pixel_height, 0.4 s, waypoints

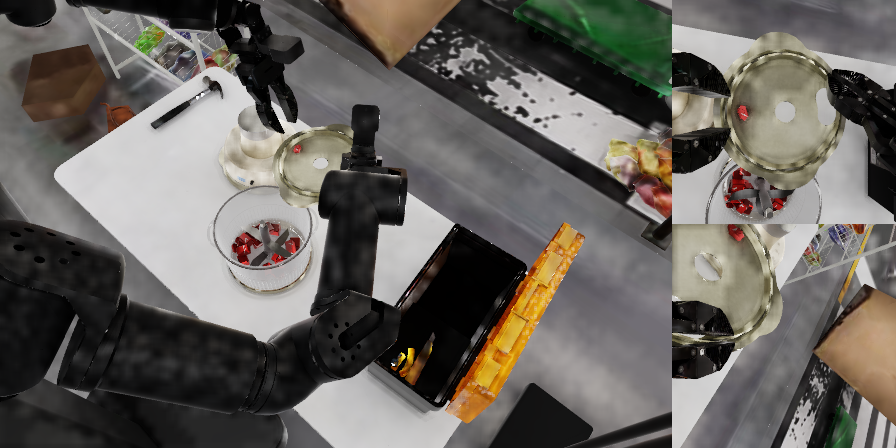R 56 807 674, 5 65 76, 100 2 -8, 6. L -112 766 740, 29 94 -21, -60 0 -80, 33. Camera 1024, 0 85 53, 100 0 0

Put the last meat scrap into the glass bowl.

R361158217500500500494 L297143212500499498501
